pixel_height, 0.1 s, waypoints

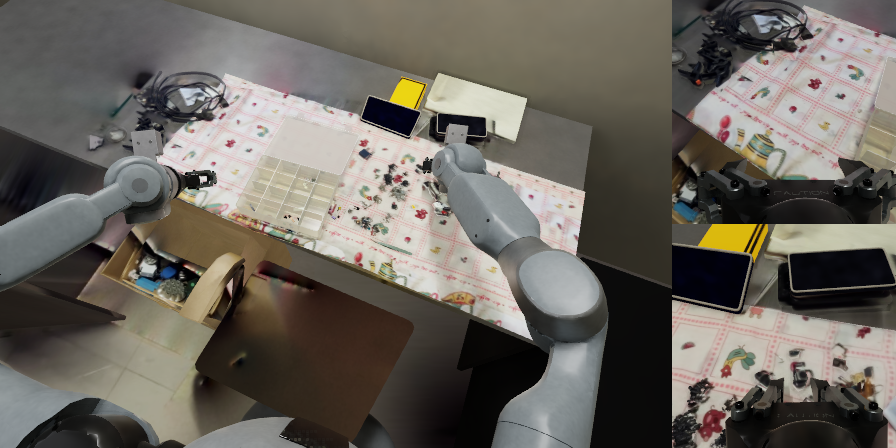R 277 855 608, 11 82 56, 98 1 -20, 31. L -342 736 487, -9 82 57, 99 0 16, 101. Camera 879, 0 89 45, 100 0 0

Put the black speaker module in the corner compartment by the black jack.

R436168014500503500499 L192181143500500500501
